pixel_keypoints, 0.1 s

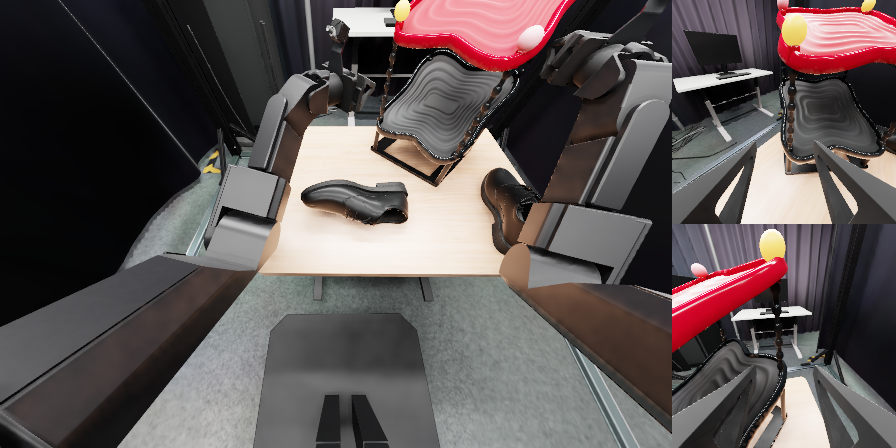R 470 -349 374, 17 -83 53, 98 16 -6, 64. L 62 -346 460, 73 -51 46, 68 63 -38, 64. Base. Camera 449, 0 -51 -86

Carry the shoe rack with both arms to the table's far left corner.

R759273545700238543746242543 L495305537545303526518284534 B500500500
